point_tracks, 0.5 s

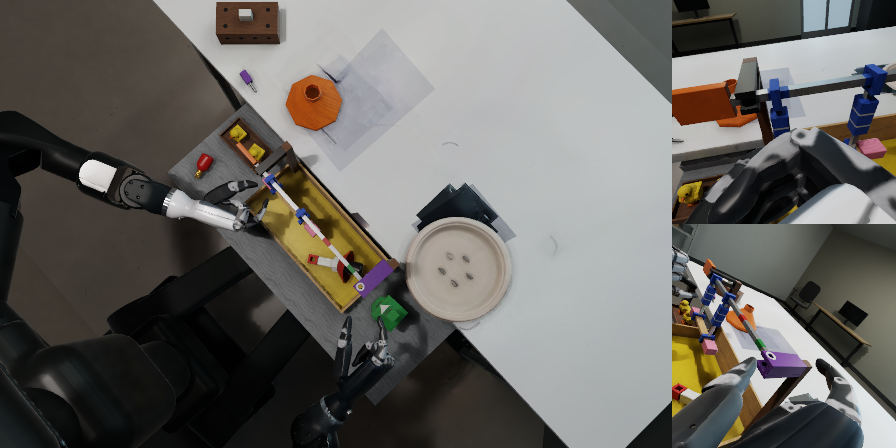R 46 169 901, -6 -99 10, 83 -10 -55, 53, tips -15 76 179, -17 146 188, -23 87 125, -40 84 125, -57 84 116. L -147 -61 1012, 75 -53 39, 57 82 2, 30, tips 21 95 169, 22 150 175, 26 104 118, 46 107 114, 62 108 107. Camera 1102, 0 -10 -100
0: (366.6, 391.3, 0.890)
1: (344.7, 320.7, 0.922)
2: (380.8, 320.9, 0.881)
3: (-0.015, 0.076, 0.179)
4: (-0.017, 0.146, 0.188)
5: (-0.023, 0.087, 0.125)
6: (-0.040, 0.084, 0.125)
7: (-0.057, 0.084, 0.116)
10: (209.1, 225.6, 0.964)
11: (268.3, 203.6, 1.012)
12: (253.7, 182.6, 1.011)
13: (0.021, 0.095, 0.169)
14: (0.022, 0.150, 0.175)
15: (0.026, 0.104, 0.118)
16: (0.046, 0.107, 0.114)
17: (0.062, 0.108, 0.107)

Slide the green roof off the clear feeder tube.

0: (381.2, 413.6, 0.874)
1: (372.3, 340.3, 0.933)
2: (391.4, 341.6, 0.861)
4: (-0.017, 0.145, 0.188)
10: (209.1, 225.6, 0.964)
11: (269.2, 204.8, 1.012)
12: (252.9, 181.3, 1.011)
